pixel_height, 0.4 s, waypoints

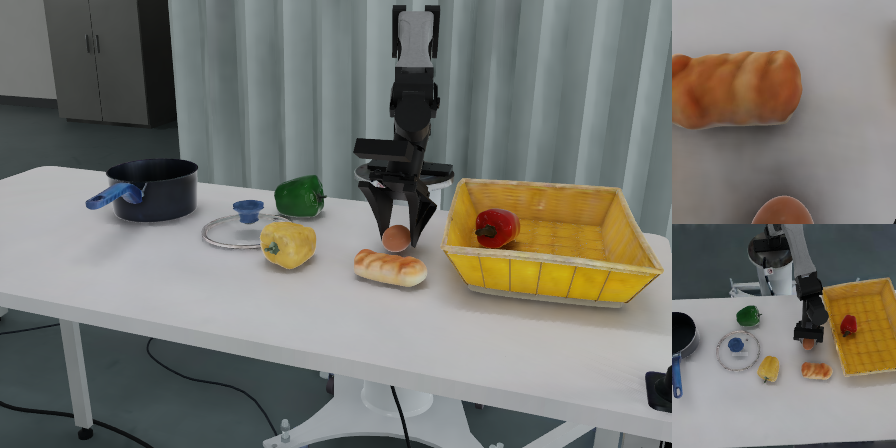R 108 419 1091, -24 83 -50, -86 6 51, 52. Camera 441, 0 34 94, 100 0 0

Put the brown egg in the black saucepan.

R399238020500500501484
